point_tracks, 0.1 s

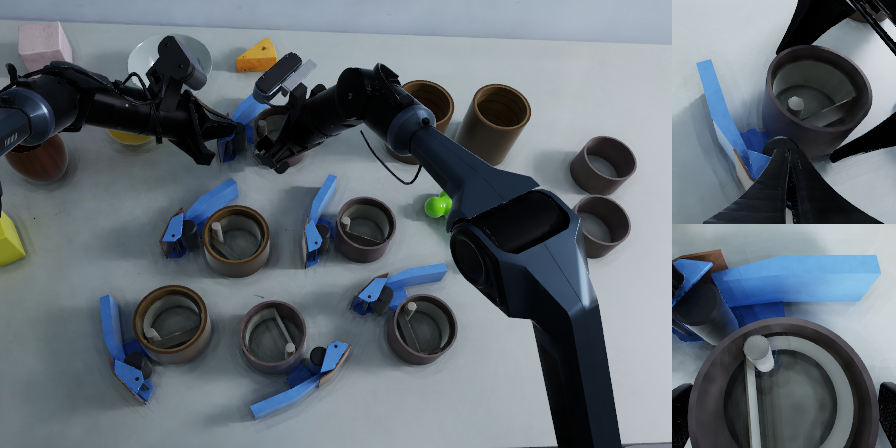R -80 -135 822, -53 7 84, 59 -69 42, 99. L -159 -140 780, 67 1 74, 51 72 -48, 2. Camera 704, 9 -46 -88
0: (324.2, 116.2, 0.721)
1: (257.9, 159.9, 0.797)
2: (307.2, 111.0, 0.847)
10: (147.6, 112.5, 0.691)
11: (228.4, 131.2, 0.775)
12: (222.1, 121.7, 0.785)

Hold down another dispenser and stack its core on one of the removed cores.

0: (324.2, 116.3, 0.721)
1: (263.5, 154.3, 0.802)
2: (302.2, 116.1, 0.842)
10: (148.2, 116.4, 0.697)
11: (227.5, 136.0, 0.782)
12: (221.3, 126.7, 0.792)
